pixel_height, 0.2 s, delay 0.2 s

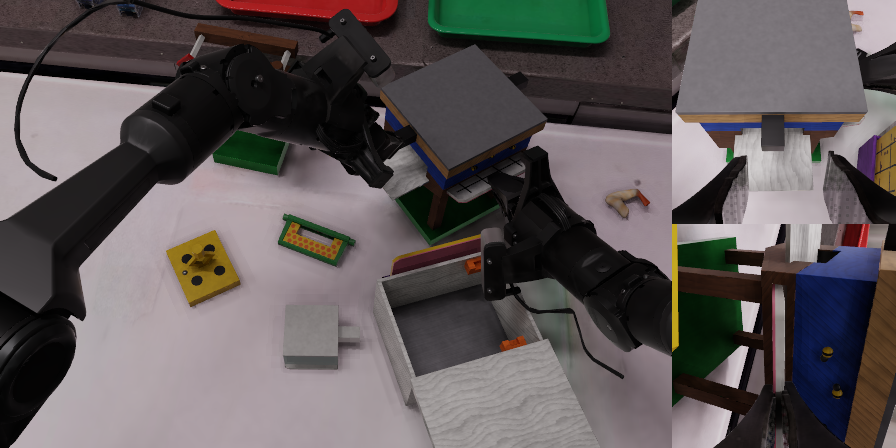R 184 625 426, -37 39 84, -20 -92 34, 5. L 45 544 435, 61 71 36, 51 0 -86, 41. Camera 752, 0 86 51, 100 0 0

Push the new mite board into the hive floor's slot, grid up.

R492180123499500499495 L379133208500500500499
